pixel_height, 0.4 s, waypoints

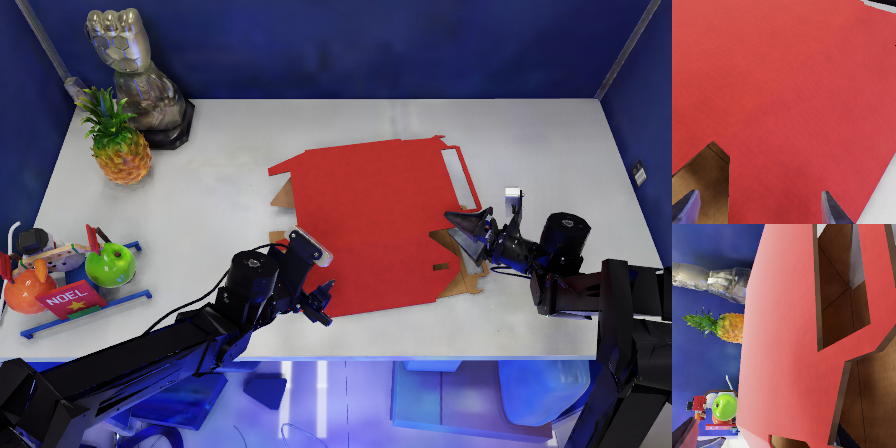R 207 759 460, -79 21 58, 29 95 6, 61. L -31 753 368, 56 54 63, 73 3 -68, 58. Camera 846, 0 85 52, 100 0 0

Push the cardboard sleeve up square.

R449217087499501500497 L340287079502460496508
